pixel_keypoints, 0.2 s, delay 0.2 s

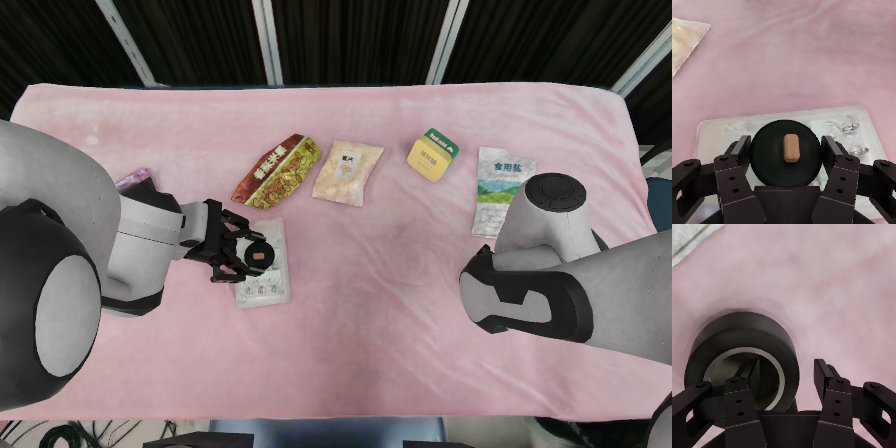R 313 122 824, 14 49 86, 70 56 -44, 45. L -154 60 868, 70 26 66, 1 93 -37, 56. Camera 862, 1 -37 -93

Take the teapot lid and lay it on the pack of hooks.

R681556502662592491673603512 L367525500421583495423509505
